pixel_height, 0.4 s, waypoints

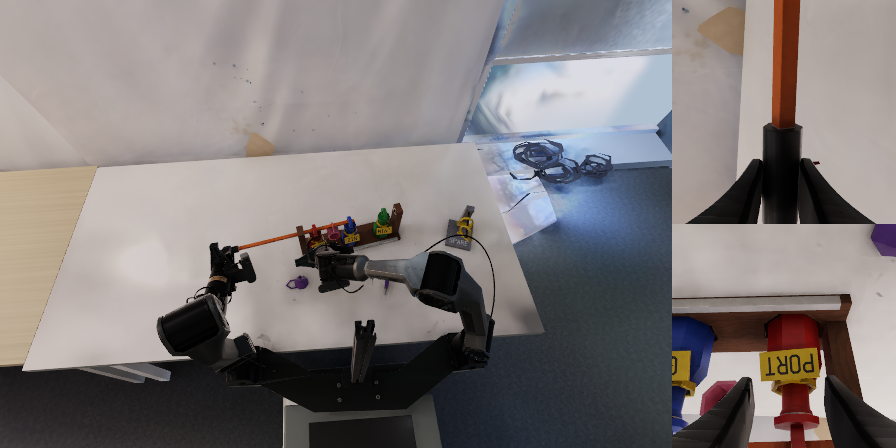R -63 922 458, -14 81 57, -97 1 -25, 41. L -337 907 453, -10 44 89, 12 90 -42, 20. Camera 1031, -2 86 52, 100 3 0

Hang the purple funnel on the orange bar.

R300282069506504503499 L228253124500500500480
